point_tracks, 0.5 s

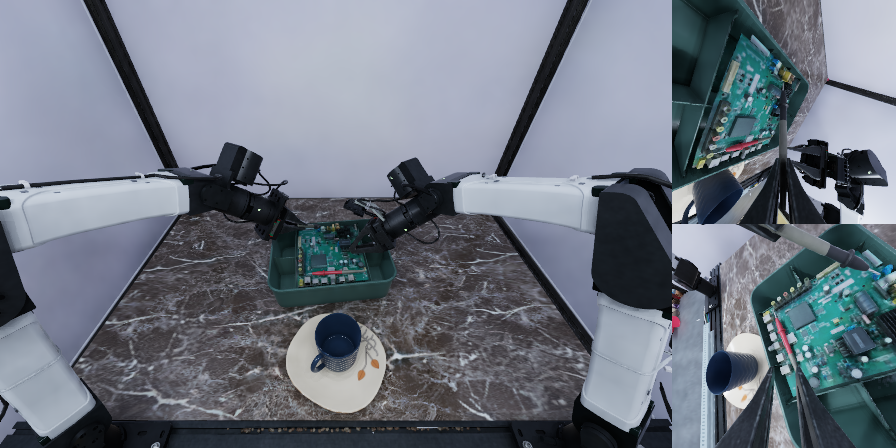R 44 53 595, -79 50 36, 26 -26 93, 21. L -80 2 603, 72 28 64, 45 -89 -11, 7. Camera 578, -1 -76 -65
0: (401.5, 220.5, 0.552)
1: (353.7, 250.2, 0.576)
2: (357.1, 244.1, 0.614)
10: (253.9, 208.2, 0.526)
11: (304.0, 219.6, 0.601)
12: (298.9, 230.1, 0.604)

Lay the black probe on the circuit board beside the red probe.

0: (408.9, 212.4, 0.531)
1: (356.5, 236.2, 0.571)
2: (366.9, 236.9, 0.610)
10: (270.7, 208.5, 0.499)
11: (319.8, 215.1, 0.579)
12: (316.6, 223.3, 0.582)
